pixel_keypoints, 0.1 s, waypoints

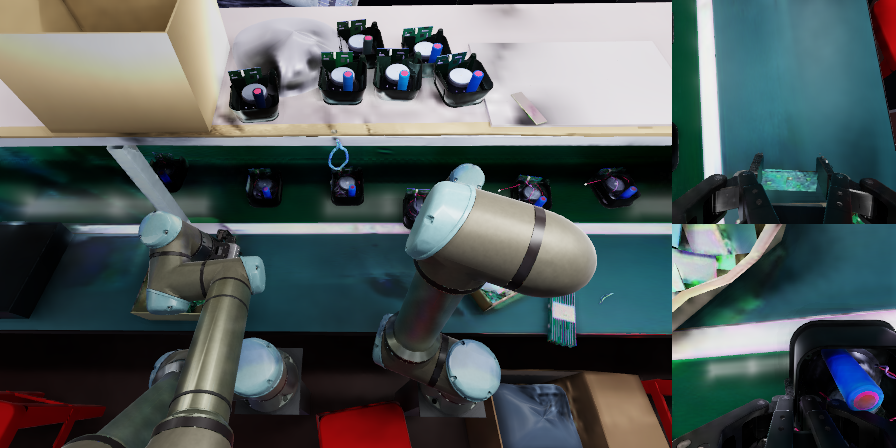R 324 -48 1158, 5 18 98, -99 -8 7, 4. L -277 109 997, 22 32 92, -14 94 -30, 56. Camera 1038, -2 -50 -86

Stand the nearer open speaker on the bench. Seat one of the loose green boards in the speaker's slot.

R609466496603481497598480496 L379542503402576503407539500
